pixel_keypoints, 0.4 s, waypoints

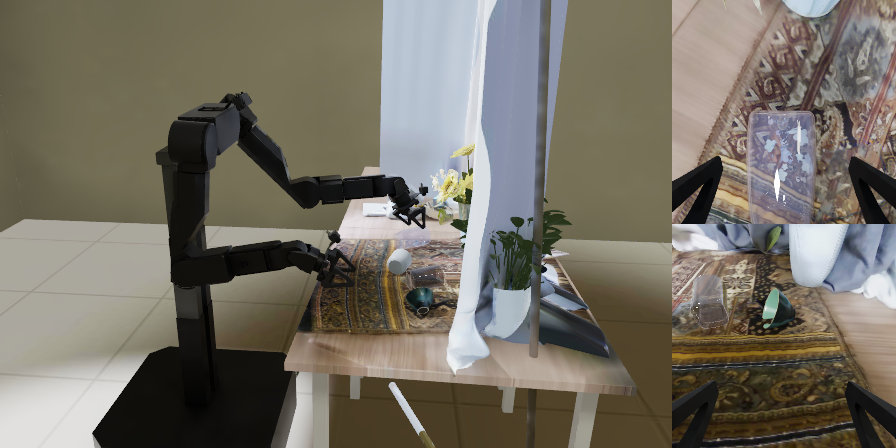R 43 148 1695, 92 39 5, -8 31 -95, 99. L 289 0 2155, 48 83 30, 38 11 -92, 99. Camera 825, 0 -94 -34

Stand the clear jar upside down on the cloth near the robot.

R477553500516566498514589502 L569478508590523510575516505
